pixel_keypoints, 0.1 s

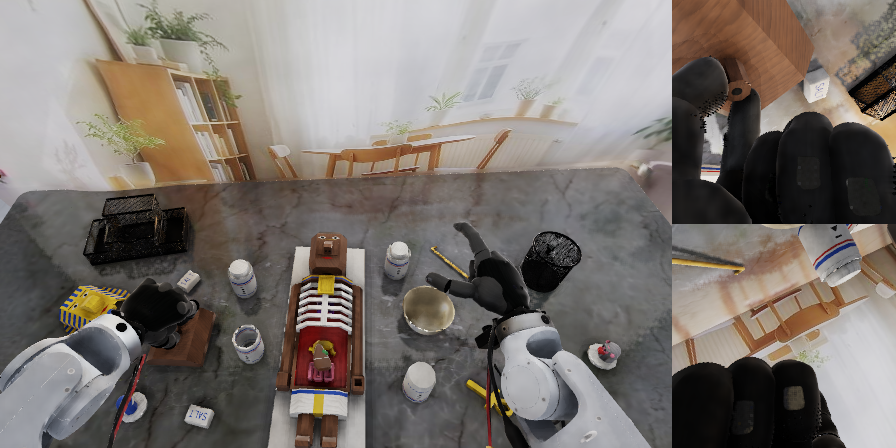R 203 78 712, -80 -16 59, -51 70 -50, 95, tips -70 -83 215, -52 -215 208, -6 -114 116, 1 -118 100, 4 -112 83. L -277 188 705, 17 66 73, 5 -75 66, 13, tips -7 158 191, -1 166 182, -13 134 98, -5 130 90, 3 129 80. Camera 714, 0 -66 -75

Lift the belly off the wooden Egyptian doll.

L315604509350649502346664514t499500500i500500500
